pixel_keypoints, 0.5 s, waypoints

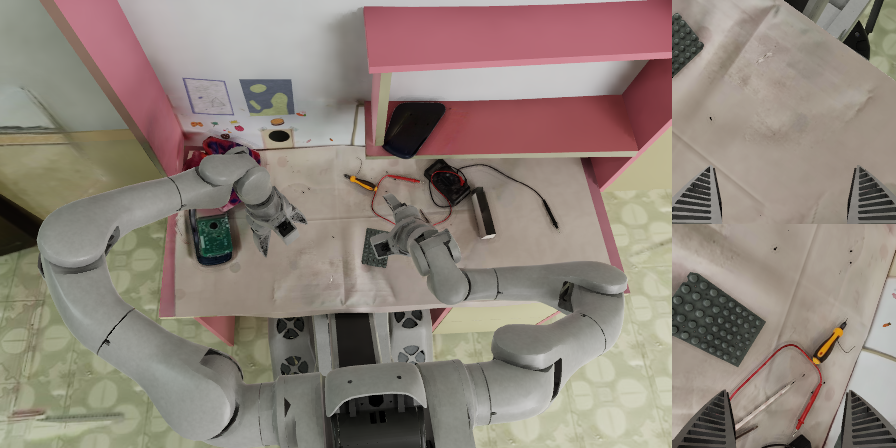R 152 -20 1261, -10 -23 97, -37 -89 -25, 103. L -132 33 1242, 12 39 91, -76 63 -16, 119. Camera 1258, -2 -40 -92

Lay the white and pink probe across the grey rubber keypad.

R569486506578497501542459515 L437492501427546501470495501
